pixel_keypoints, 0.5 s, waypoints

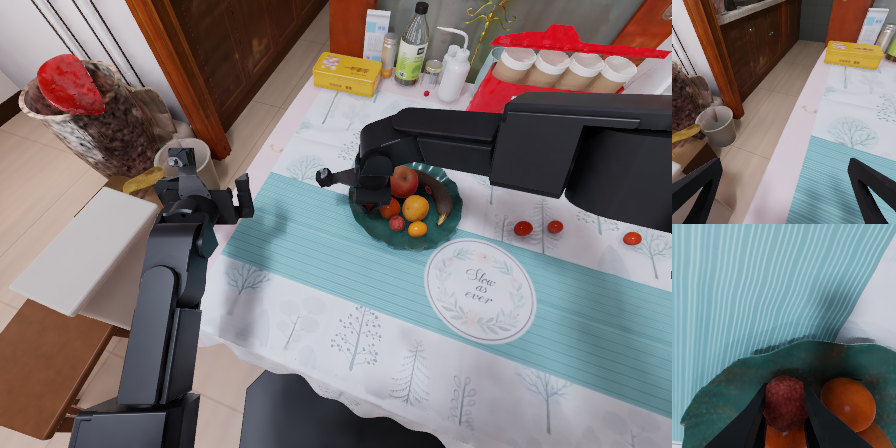R 69 -41 638, 0 50 87, 2 -87 50, 25. L -214 -81 541, -1 -64 77, 100 -1 0, 99. Base. Camera 568, 0 -50 -87

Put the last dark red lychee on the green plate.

R539411494534485488534454498 L360496501414433500352433501 B500500500
